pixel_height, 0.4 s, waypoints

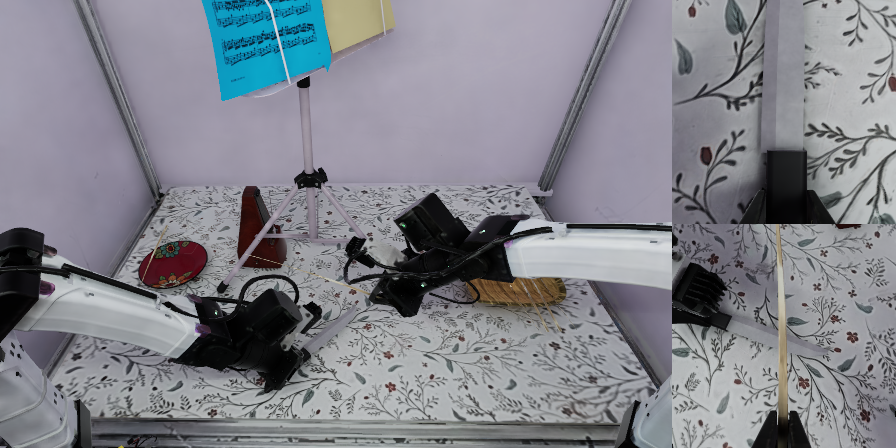R 64 530 424, -57 78 26, 43 1 90, 4. L -90 645 368, 36 86 36, 71 0 -70, 24. Camera 663, -1 65 76, 100 2 0

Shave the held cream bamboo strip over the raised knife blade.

R377297130501500499496 L295351062500494500476
